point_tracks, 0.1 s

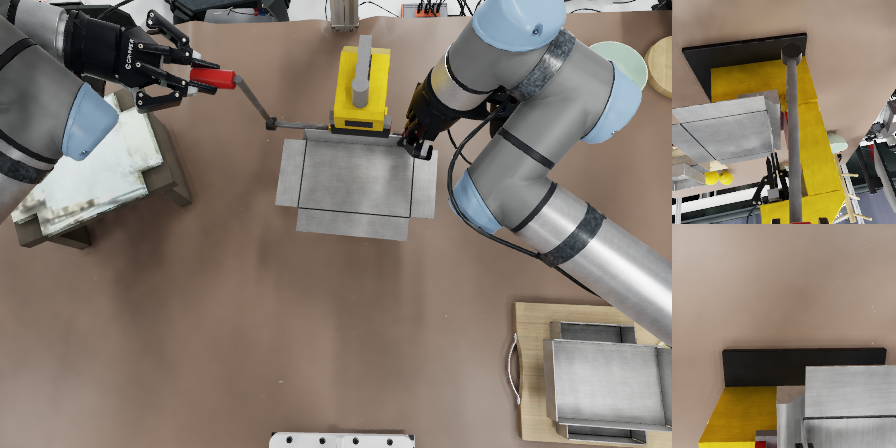R 117 -140 703, -22 22 95, -11 96 -25, 3. L -180 -206 589, 90 12 41, 10 -99 6, 28. Camera 833, -5 -23 -97
0: (437.6, 105.9, 0.589)
1: (405.9, 134.9, 0.706)
2: (404.9, 147.2, 0.700)
10: (113.5, 53.9, 0.539)
11: (211.0, 61.8, 0.590)
12: (206.8, 95.0, 0.587)

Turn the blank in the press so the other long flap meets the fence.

0: (442.8, 116.6, 0.581)
1: (406.5, 144.3, 0.696)
2: (405.4, 155.4, 0.691)
10: (113.5, 53.9, 0.539)
11: (211.0, 61.8, 0.590)
12: (206.8, 95.1, 0.587)
